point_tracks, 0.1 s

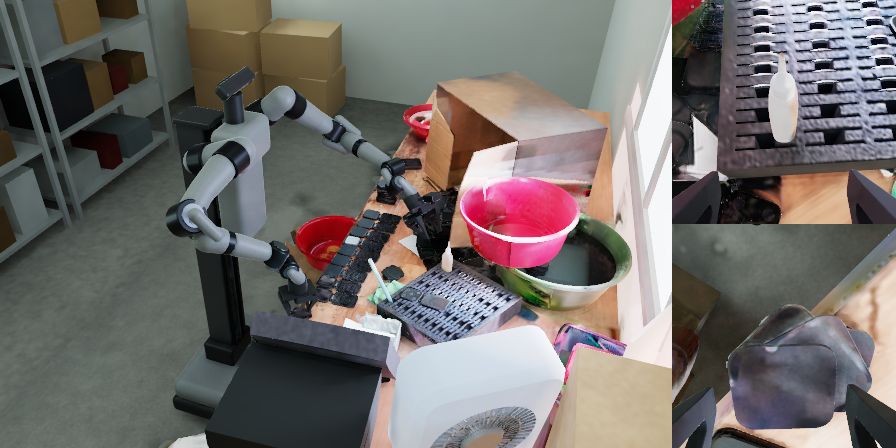R -115 268 1810, -1 82 57, 92 -22 33, 60. L 309 26 1907, 49 86 -14, -77 35 -53, 59. Camera 1272, 0 -83 -56
0: (297.4, 281.5, 1.741)
1: (286.1, 315.0, 1.796)
2: (310.7, 308.0, 1.823)
10: (412.9, 200.2, 1.924)
11: (423.4, 236.4, 1.887)
12: (440.2, 227.5, 1.928)

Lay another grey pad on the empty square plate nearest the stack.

0: (297.0, 282.0, 1.745)
1: (285.9, 315.8, 1.799)
2: (310.5, 308.5, 1.827)
10: (411.7, 199.4, 1.927)
11: (421.9, 235.8, 1.891)
12: (438.9, 226.8, 1.933)
